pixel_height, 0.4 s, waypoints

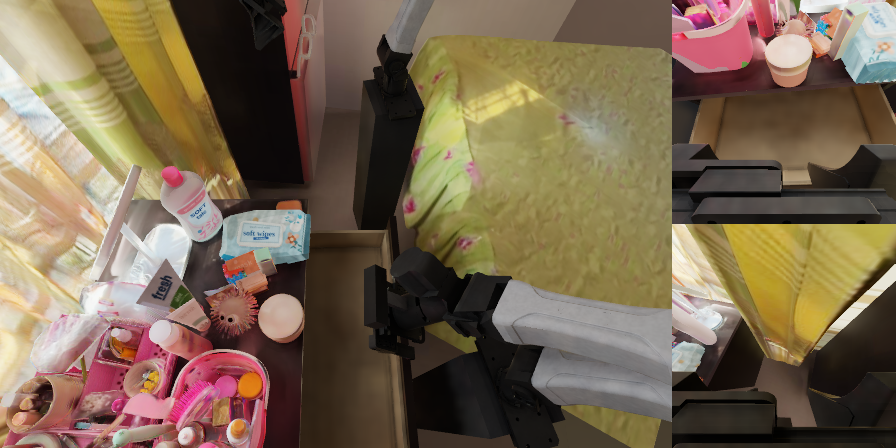R -167 486 729, -71 69 -16, -22 0 98, 74. L 90 695 145, -64 77 -4, 4 9 100, 74. Camera 714, 0 88 47, 100 0 0

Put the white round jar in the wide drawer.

R259034228500500500500 L347316049510502519501
